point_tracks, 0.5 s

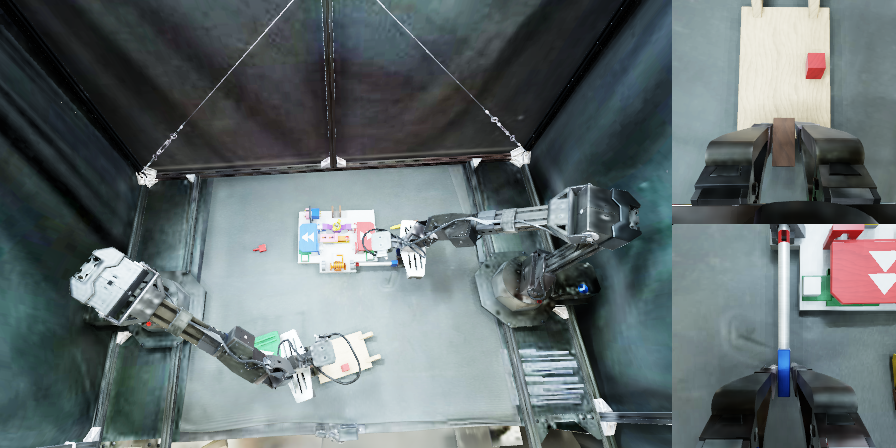R 175 105 1053, -23 43 87, -2 -90 44, 11. L -45 339 939, 50 23 84, 30 86 -42, 16. Camera 1036, -2 -43 -90
0: (418.0, 245.6, 0.948)
1: (400.2, 267.6, 1.046)
2: (399.2, 257.0, 1.060)
10: (288.2, 366.3, 0.839)
11: (319.7, 370.0, 0.931)
12: (315.6, 355.3, 0.946)

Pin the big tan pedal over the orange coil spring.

0: (418.0, 245.6, 0.948)
1: (400.0, 265.8, 1.048)
2: (399.3, 258.9, 1.057)
10: (287.0, 365.8, 0.825)
11: (318.0, 366.1, 0.922)
12: (315.6, 357.7, 0.930)
